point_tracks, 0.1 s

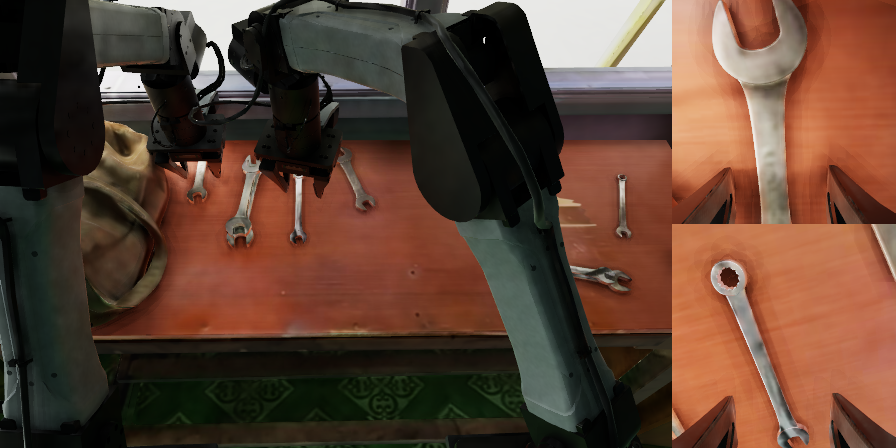R -47 -55 676, 0 58 82, 97 19 -14, 48. L -211 -84 738, -1 52 86, 100 -2 2, 47. Camera 554, 2 -60 -80
0: (297.1, 122.3, 0.578)
1: (280.3, 181.4, 0.680)
2: (325.9, 189.7, 0.671)
10: (180.0, 114.7, 0.635)
11: (222.4, 169.5, 0.738)
12: (179.1, 170.2, 0.737)

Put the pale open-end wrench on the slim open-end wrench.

0: (292.1, 133.3, 0.597)
1: (274.7, 193.0, 0.695)
2: (320.5, 197.6, 0.690)
10: (175.3, 116.4, 0.641)
11: (217.3, 171.3, 0.745)
12: (173.7, 172.4, 0.741)
